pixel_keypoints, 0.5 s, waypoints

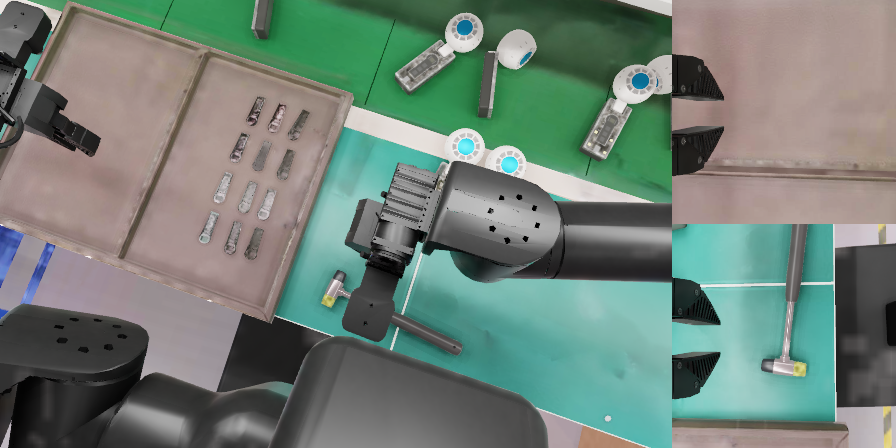R 58 36 756, 1 18 98, -94 -33 6, 26. L -390 -123 789, 1 18 98, 95 31 -7, 25. Camera 862, -1 -18 -98

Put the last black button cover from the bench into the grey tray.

R610525497607549497580536497 L202336500260387500236375500
